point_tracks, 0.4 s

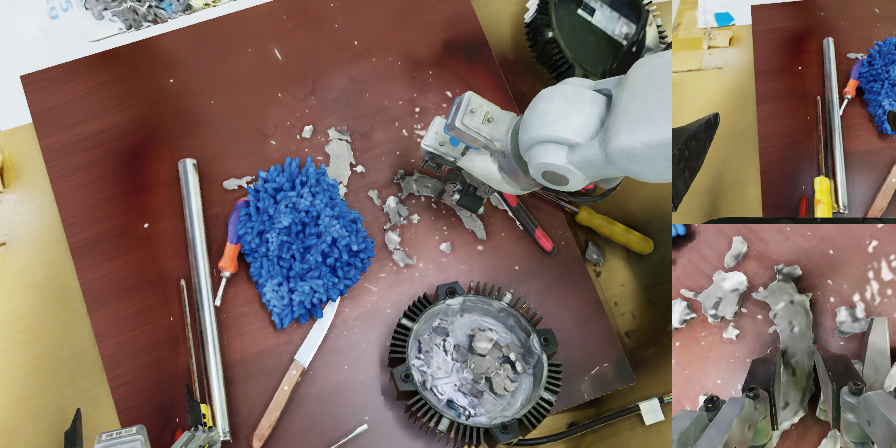R 128 -42 1244, -30 14 94, 39 -88 26, 23. L -191 164 980, -19 -60 77, 97 -21 8, 101. Camera 1194, 0 -29 -96
0: (486.8, 169.9, 1.131)
1: (436.2, 204.5, 1.239)
2: (449.1, 173.6, 1.250)
10: (139.3, 500.2, 0.887)
11: (196.8, 383.0, 0.984)
12: (69.8, 411.8, 0.975)

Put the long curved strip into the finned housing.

0: (496.9, 187.6, 1.057)
1: (452.8, 218.3, 1.169)
2: (458.2, 202.3, 1.174)
